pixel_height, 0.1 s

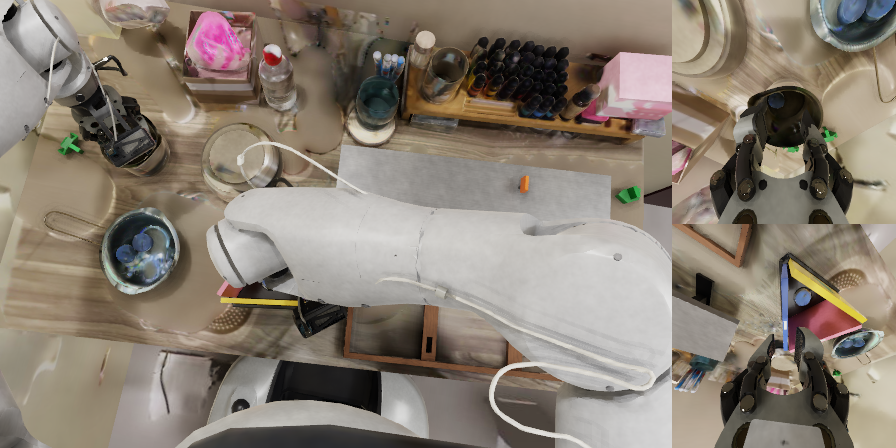R -82 745 72, -1 100 0, -88 0 -47, 27. L -366 806 290, 15 97 -22, -82 0 -57, 43. Camera 913, 0 99 17, 100 0 0

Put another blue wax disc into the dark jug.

R284260168500500500501 L120137145503505500501
